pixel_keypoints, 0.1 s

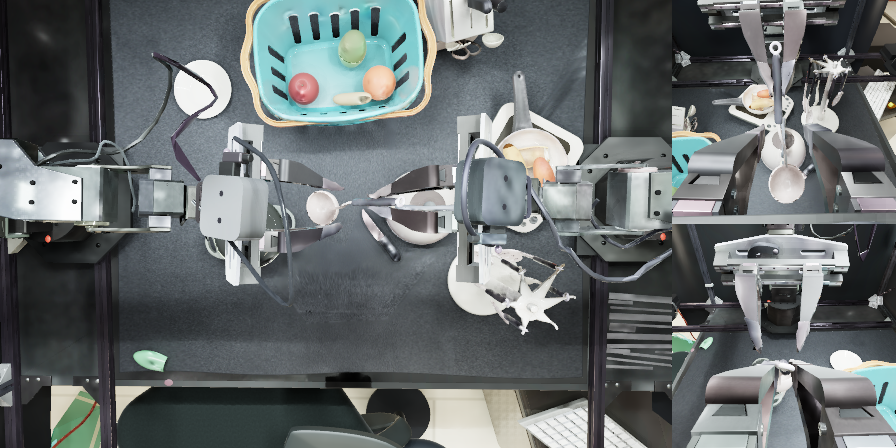R 43 -22 467, -91 -2 41, 1 -100 -3, 7. L -5 -18 483, 90 2 44, -4 100 5, 32. Camera 803, -3 5 -100

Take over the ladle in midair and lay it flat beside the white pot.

R668468500543483500543453500 L393464507506504506508437506
